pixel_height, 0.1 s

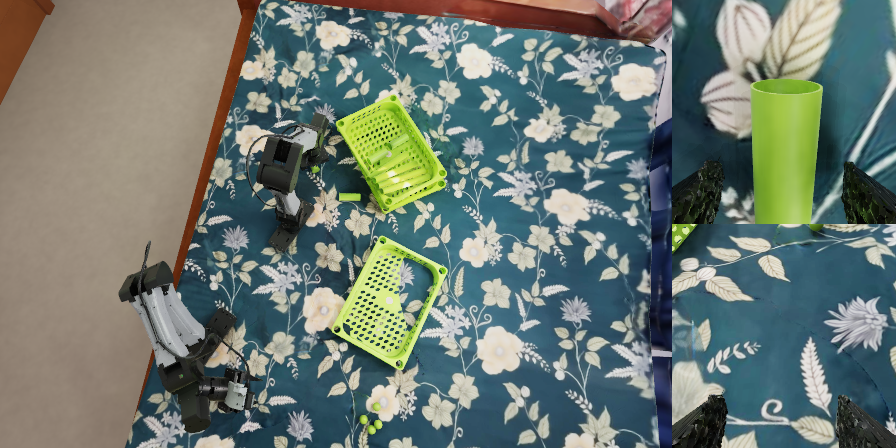R -224 1111 -150, 76 64 -12, -14 -2 -99, 55. L -87 1245 615, -4 99 10, 92 0 38, 60. Camera 1265, 0 96 29, 100 0 0

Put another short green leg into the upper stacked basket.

R256391153500500500501 L312163017502500501501
